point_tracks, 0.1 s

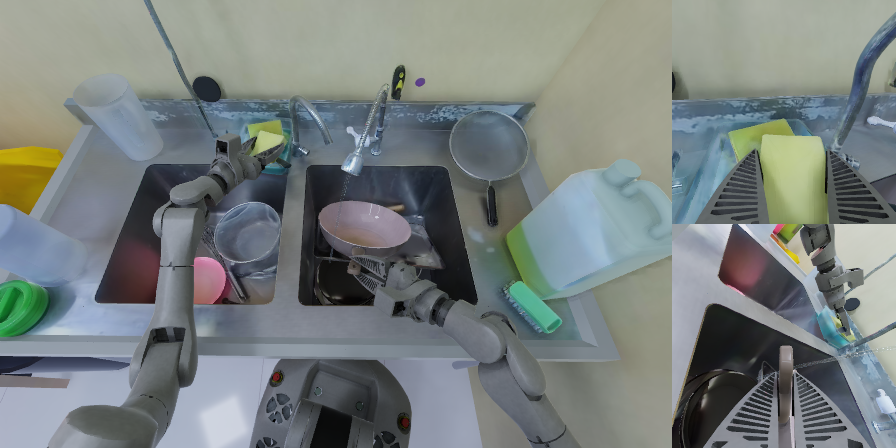R 48 99 757, -65 -29 70, 17 -96 -24, 18. L -208 -244 918, 36 -59 72, 93 27 -24, 83. Base. Camera 754, 1 -49 -87
0: (392.2, 283.7, 0.673)
1: (353.6, 270.1, 0.762)
2: (356.3, 256.3, 0.753)
10: (245.4, 161.4, 0.831)
11: (283.0, 147.6, 0.905)
12: (253.2, 140.7, 0.930)
base: (0.000, 0.000, 0.000)

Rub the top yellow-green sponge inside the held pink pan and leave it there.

0: (392.2, 283.8, 0.673)
1: (353.7, 269.3, 0.761)
2: (356.1, 257.2, 0.753)
10: (244.0, 157.1, 0.815)
11: (281.8, 143.4, 0.890)
12: (252.8, 136.7, 0.914)
